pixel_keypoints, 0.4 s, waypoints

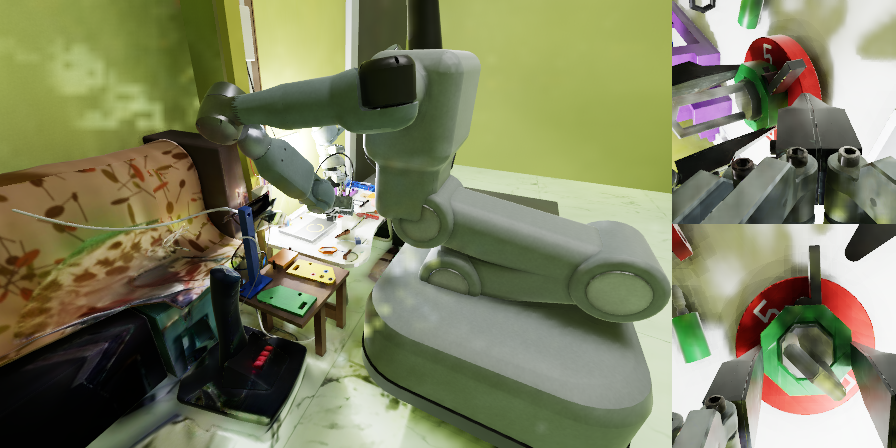R 2 -68 1281, 14 96 25, -85 25 -46, 42. L 5 -38 1233, 19 15 97, -13 98 -12, 0. Camera 567, -1 -89 -46

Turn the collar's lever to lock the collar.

R496430500503474493498475508 L499475509504488508505480508
